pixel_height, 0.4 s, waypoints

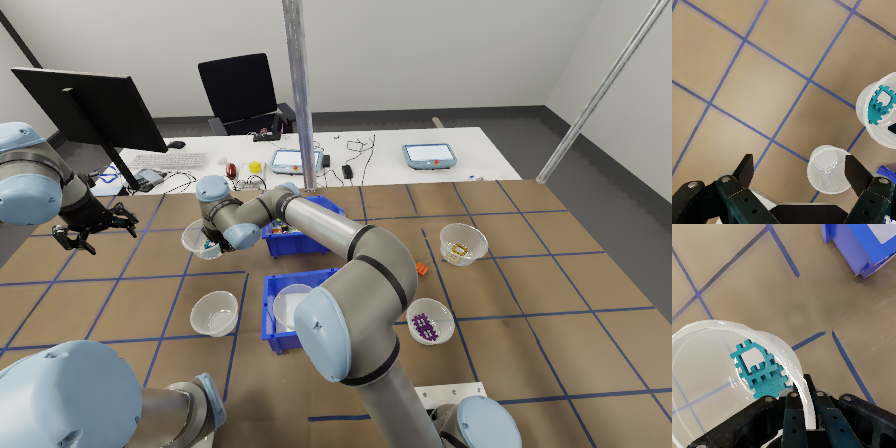R -380 727 555, -25 96 13, 86 28 -43, 7. L -568 552 438, -2 100 4, 82 0 58, 90. Camera 901, 0 74 68, 100 0 0

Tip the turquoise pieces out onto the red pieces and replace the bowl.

R219242209500500501499 L116244348
